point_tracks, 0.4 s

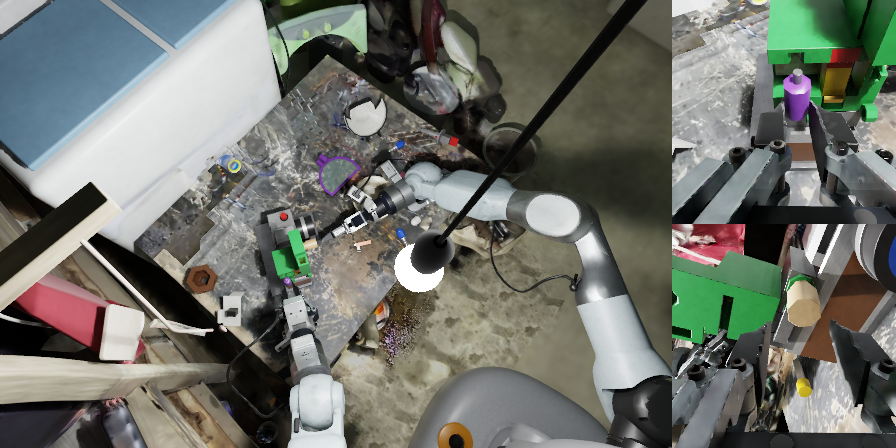R -27 37 1054, -86 51 -9, -8 3 100, 37. L -111 139 978, -27 -61 74, 96 -25 14, 15. Camera 1099, 0 -33 -94
0: (366.0, 214.5, 1.065)
1: (326.0, 238.6, 1.026)
2: (324.7, 238.6, 1.082)
10: (298.8, 324.7, 0.889)
11: (295.5, 281.9, 0.980)
12: (281.1, 285.9, 0.975)

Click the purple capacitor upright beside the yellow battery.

10: (298.1, 322.8, 0.890)
11: (291.8, 281.1, 0.981)
12: (283.5, 283.4, 0.978)
